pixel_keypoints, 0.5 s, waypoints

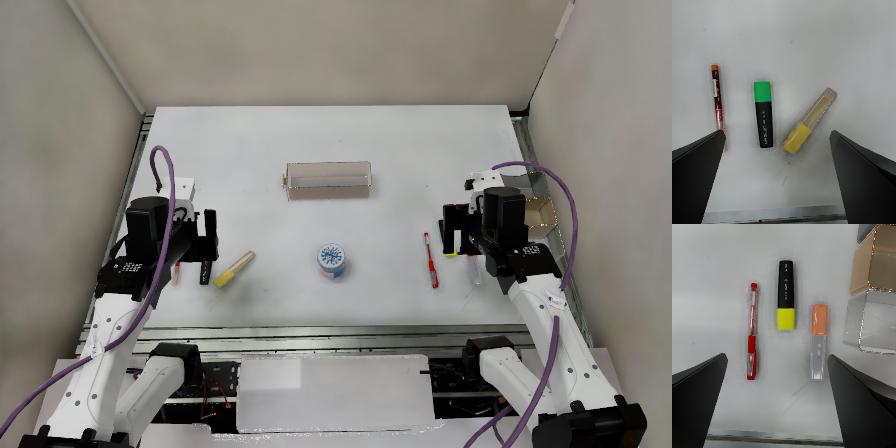R 276 21 870, -3 -30 95, 100 -8 1, 81. L -293 29 852, 4 -35 93, 100 6 -3, 81. Camera 929, 0 -50 -86

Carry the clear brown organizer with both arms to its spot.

R652551494603524492652516498 L335568502385534502334529504
